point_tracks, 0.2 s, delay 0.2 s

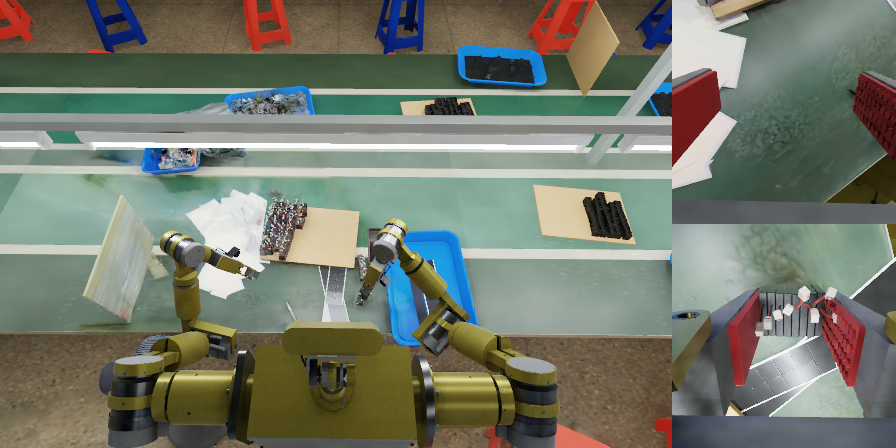R 106 225 1370, -16 61 78, -52 62 -59, 33. L -293 153 1356, 38 30 88, 81 35 -47, 72. Camera 1369, 0 -54 -84
0: (376.0, 272.2, 1.276)
1: (371.2, 285.1, 1.385)
2: (363.7, 296.3, 1.354)
10: (226.1, 262.0, 1.251)
11: (258.2, 275.5, 1.334)
12: (238.6, 264.4, 1.377)

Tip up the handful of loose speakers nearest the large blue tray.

0: (379.2, 257.0, 1.312)
1: (362.6, 274.1, 1.404)
2: (353.5, 278.0, 1.366)
10: (249.3, 257.3, 1.282)
11: (283.4, 270.5, 1.342)
12: (273.8, 255.0, 1.393)
